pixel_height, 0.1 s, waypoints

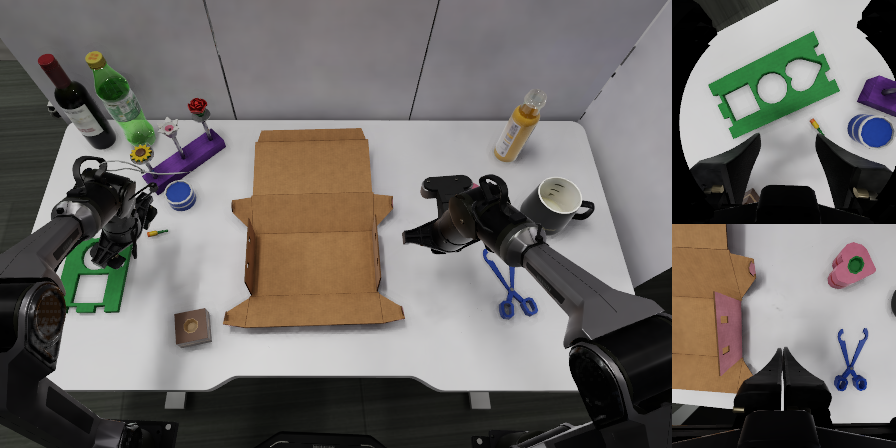R 179 743 342, -6 97 22, 100 5 8, 0. L -378 773 356, -25 96 9, 40 2 91, 74. Camera 853, 0 89 45, 100 0 0

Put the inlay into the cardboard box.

R436243110500500500500 L112242072501481502515
